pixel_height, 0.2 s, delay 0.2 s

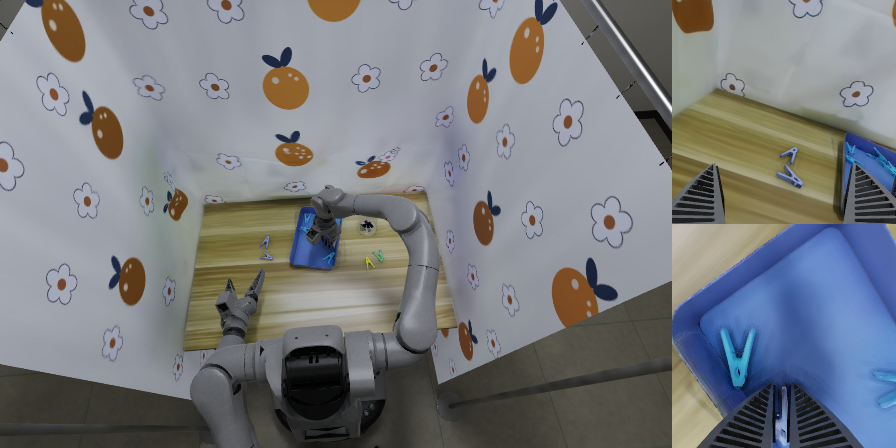R -49 1365 660, 0 100 0, -75 0 66, 12. L -333 1232 468, -4 40 91, 94 -31 18, 119. Camera 1385, -1 88 48, 100 1 0

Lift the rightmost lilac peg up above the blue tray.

R327244019500499500488
